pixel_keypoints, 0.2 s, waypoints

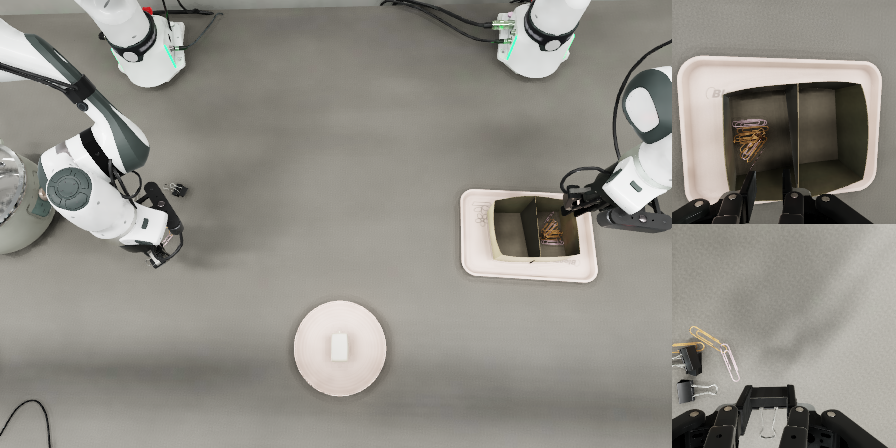R -405 64 1029, 4 34 94, 59 75 -30, 32. L 497 -29 936, -16 32 93, -99 -10 -14, 26. Camera 1035, -4 -34 -94

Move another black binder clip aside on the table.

R312540530332555522336565532 L777445500725477500743481500
